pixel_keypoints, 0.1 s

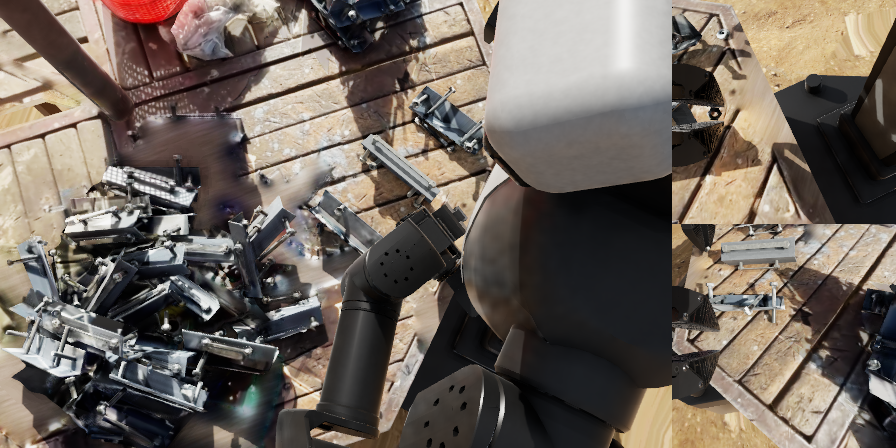R 267 -324 1116, -26 57 78, 54 -59 60, 18. L 196 -3 1135, 30 -11 95, -74 59 30, 13. Camera 1165, 0 -17 -99

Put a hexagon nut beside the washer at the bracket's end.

R689135500650226499660210501 L611492505616482502625470505
